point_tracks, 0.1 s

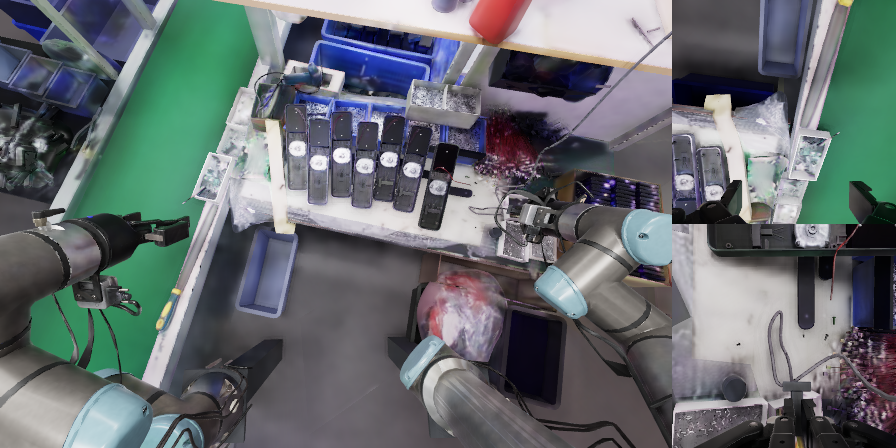R 470 -31 681, 6 -17 98, 18 -97 -18, 10. L -324 -9 505, 3 -24 97, -100 -8 1, 87. Camera 767, 1 -25 -97
0: (556.5, 218.9, 0.563)
1: (519.4, 217.4, 0.683)
2: (523.0, 206.1, 0.678)
10: (109.9, 238.3, 0.388)
11: (135.9, 217.2, 0.505)
12: (192.1, 221.7, 0.504)

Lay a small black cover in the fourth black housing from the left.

0: (506.5, 221.2, 0.564)
1: (476.0, 217.0, 0.684)
2: (478.0, 209.3, 0.681)
10: (109.9, 238.3, 0.388)
11: (135.8, 217.1, 0.505)
12: (192.2, 221.6, 0.504)
